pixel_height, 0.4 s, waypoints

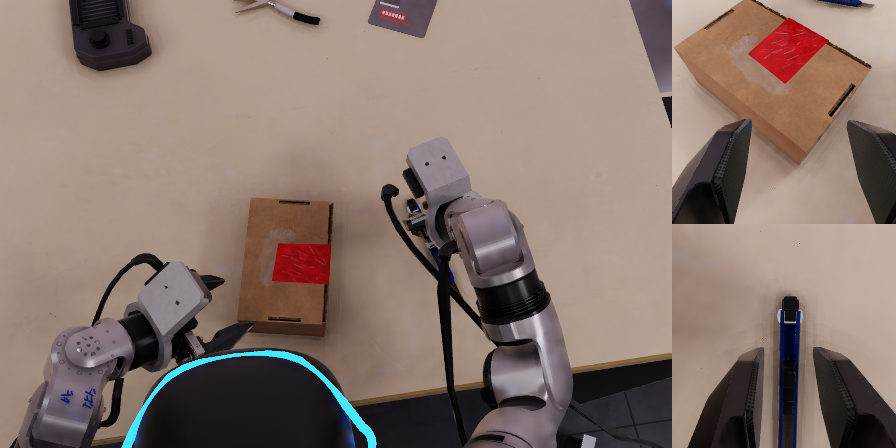R 116 779 340, -21 87 44, 91 1 41, 28. L -107 723 212, 69 55 48, 58 -2 -81, 56. Camera 815, 1 92 39, 100 -1 0

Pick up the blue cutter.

R420218010490503495496 L229305093500500500501
